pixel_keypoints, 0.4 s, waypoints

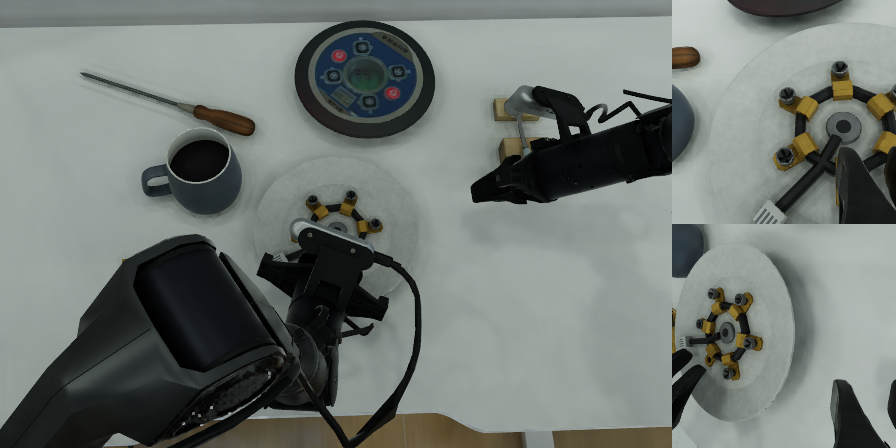R 184 -41 870, -66 19 73, 74 -4 67, 26. L -4 33 851, 13 -49 86, 93 35 5, 21. Camera 863, 2 -41 -91

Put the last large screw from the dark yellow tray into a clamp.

R742411500640449498665449502 L430588482472565496448527499
